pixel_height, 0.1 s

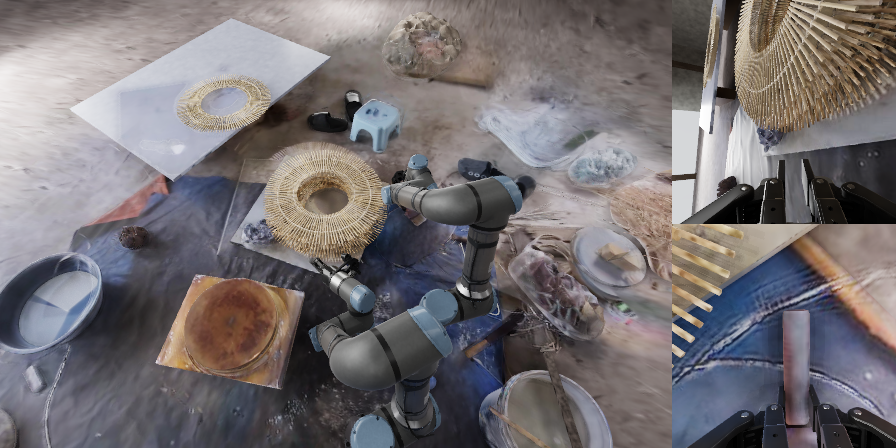R 321 1267 934, 0 100 0, 79 0 61, 22. L -99 1110 560, -57 49 67, 46 86 -23, 18. Camera 1284, -1 83 55, 100 1 0

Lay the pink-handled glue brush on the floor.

R406207017500500500527 L314263174500500500499
